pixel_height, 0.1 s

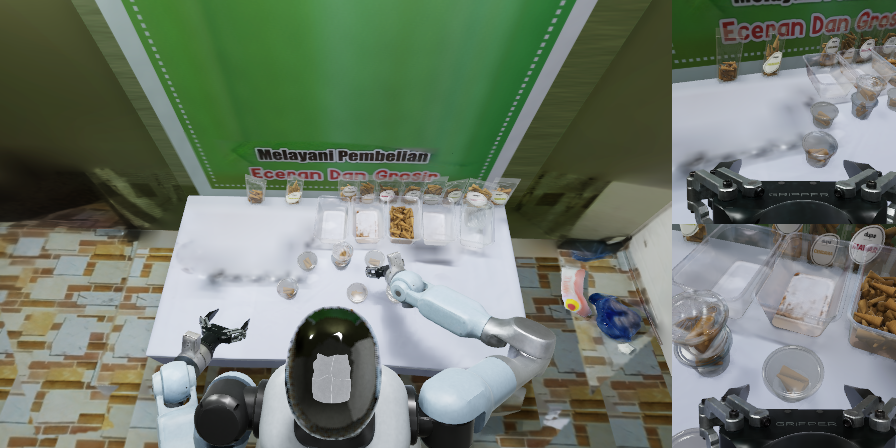R 137 1351 634, -18 76 62, 96 0 29, 96. L -332 1196 395, 26 59 77, 95 -1 -31, 104. Camera 1441, -2 86 51, 100 2 0

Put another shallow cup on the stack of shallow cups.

R377261065500500500492
